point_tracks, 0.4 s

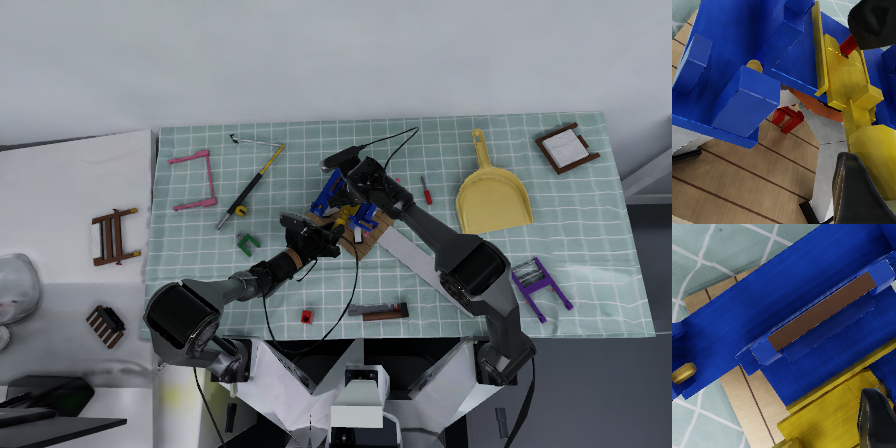R 45 -69 1002, -6 8 100, 89 -44 9, 7. L 0 11 998, 68 -47 56, 71 23 -66, 21. Camera 1062, -6 -30 -95
0: (360.5, 186.4, 0.883)
1: (349.6, 197.5, 1.001)
2: (359.8, 192.5, 1.004)
10: (299.1, 254.3, 0.930)
11: (342.0, 230.6, 0.984)
12: (329.7, 226.5, 1.011)

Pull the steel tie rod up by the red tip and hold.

0: (360.4, 186.3, 0.883)
1: (350.9, 196.7, 1.002)
2: (358.3, 193.1, 1.003)
10: (300.4, 252.1, 0.933)
11: (340.1, 227.5, 0.994)
12: (334.2, 225.5, 1.007)
